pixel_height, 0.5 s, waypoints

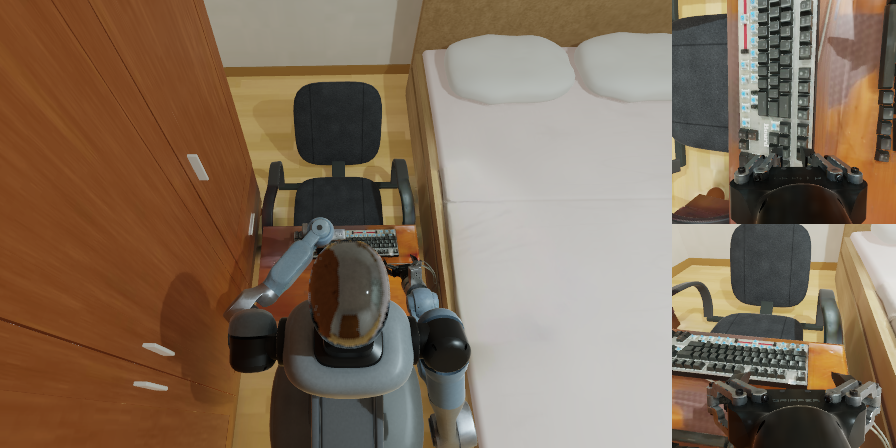R 215 1386 578, -14 60 79, 99 2 16, 104. L -85 1443 642, -6 97 23, 4 24 -97, 24. Camera 1526, -1 89 46, 100 1 0

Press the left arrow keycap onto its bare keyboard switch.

L318267075502506497501
